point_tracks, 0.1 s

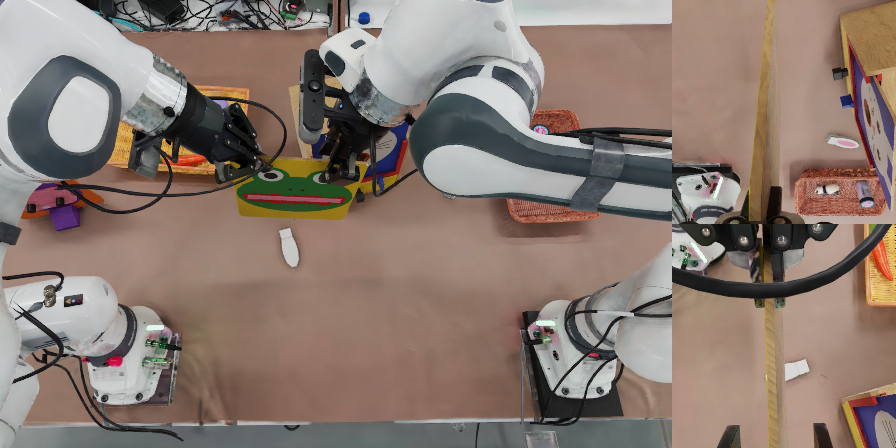R -14 -97 643, -38 33 86, -2 -93 35, 45. L -114 -98 632, 53 29 80, -2 -93 36, 5. Camera 1034, -1 -35 -94
0: (359.5, 122.7, 0.540)
1: (327.5, 181.9, 0.632)
2: (327.0, 146.5, 0.655)
10: (203.9, 125.1, 0.537)
11: (264.3, 155.4, 0.637)
12: (263.5, 169.3, 0.628)

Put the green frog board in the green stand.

0: (359.2, 121.8, 0.539)
1: (327.0, 181.6, 0.630)
2: (326.4, 146.0, 0.653)
10: (203.9, 125.2, 0.537)
11: (264.2, 156.9, 0.636)
12: (263.6, 168.0, 0.629)
